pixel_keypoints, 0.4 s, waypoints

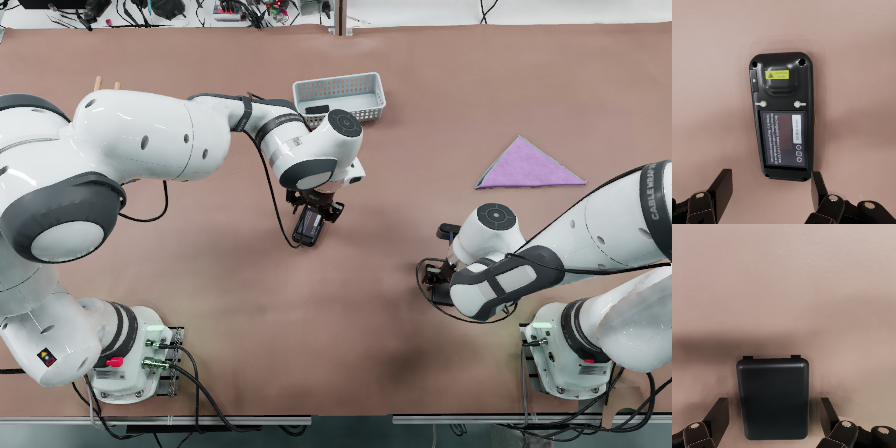R 281 170 1031, -3 53 84, 99 14 -6, 76. L -70 -18 1022, -24 48 84, 90 43 1, 66. Camera 1036, 0 -35 -94

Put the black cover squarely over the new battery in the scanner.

R622568500598596498619601501 L475448497480496498453477498
